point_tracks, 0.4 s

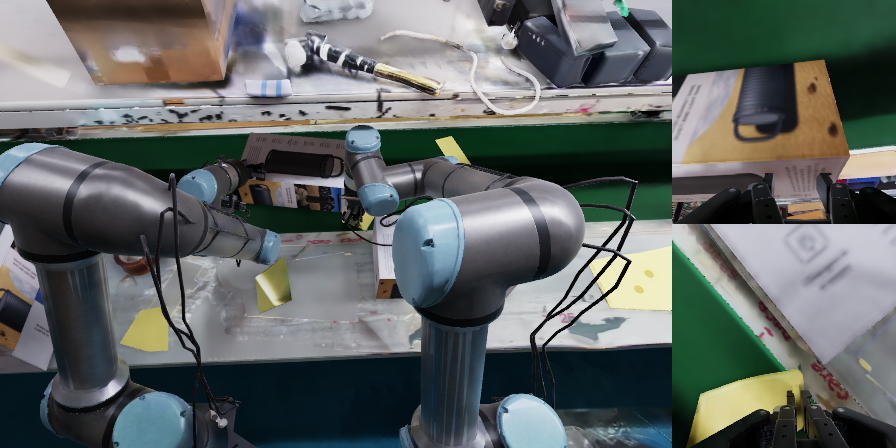R 58 -9 1135, 0 56 83, -60 67 -45, 9. L -231 -162 1143, 20 -30 93, -97 -20 14, 44. Camera 972, 0 -56 -83
0: (359.1, 193.8, 1.035)
1: (360.0, 217.4, 1.141)
2: (354.0, 224.3, 1.128)
10: (234.2, 173.7, 1.032)
11: (241.8, 163.3, 1.148)
12: (263.6, 167.6, 1.139)

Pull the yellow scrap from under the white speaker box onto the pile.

0: (355.5, 198.5, 1.029)
1: (355.9, 222.9, 1.133)
2: (351.6, 227.7, 1.124)
10: (234.3, 174.9, 1.034)
11: (241.9, 164.9, 1.151)
12: (263.5, 169.2, 1.142)
